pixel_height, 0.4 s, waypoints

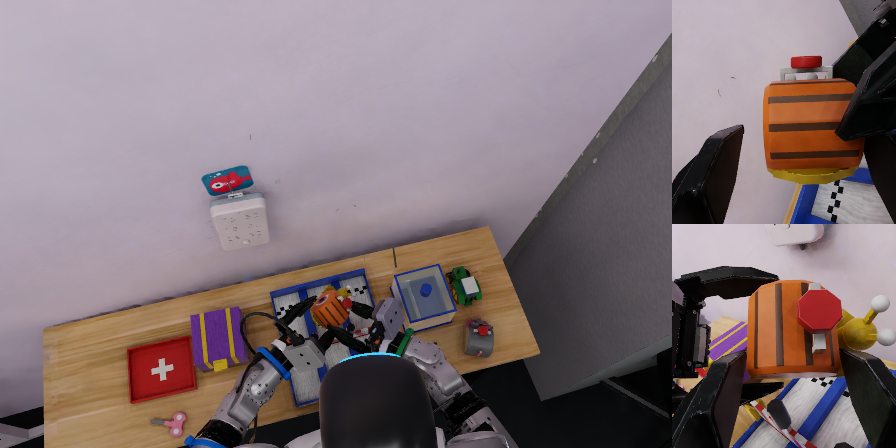R -6 994 305, -87 7 49, 48 31 82, 56. L -38 983 306, 65 10 76, 54 63 -55, 67. Camera 1159, -1 90 44, 100 1 0

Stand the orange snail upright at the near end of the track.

R341315170501500503459 L309323175497498502500
